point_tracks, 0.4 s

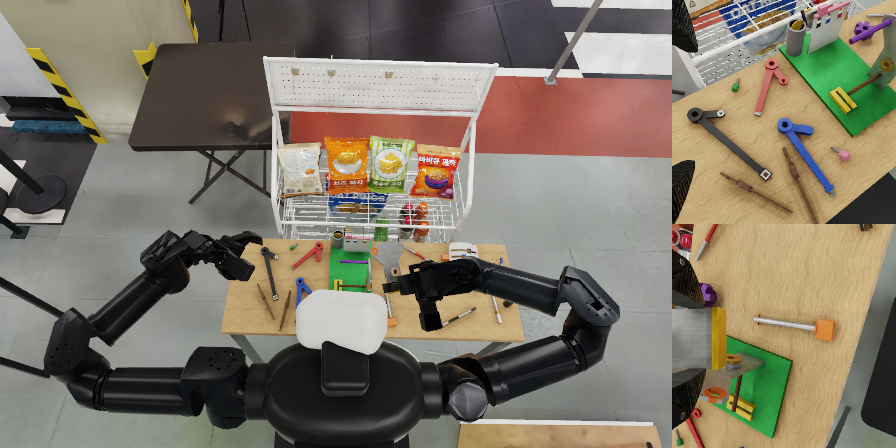R 183 187 1231, -21 19 96, -95 18 -25, 52. L -245 105 1222, 37 19 91, -52 85 3, 94. Camera 1347, 1 -50 -86
0: (411.0, 283.2, 1.116)
1: (406.3, 282.4, 1.240)
2: (384.8, 287.5, 1.222)
10: (232.0, 253.8, 1.112)
11: (246.1, 274.4, 1.223)
12: (265.2, 242.7, 1.220)

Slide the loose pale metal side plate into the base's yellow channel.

0: (407.6, 289.4, 1.105)
1: (390.8, 281.3, 1.222)
2: (382.3, 285.3, 1.211)
10: (237.1, 261.0, 1.108)
11: (252.2, 274.0, 1.229)
12: (275.0, 248.3, 1.200)
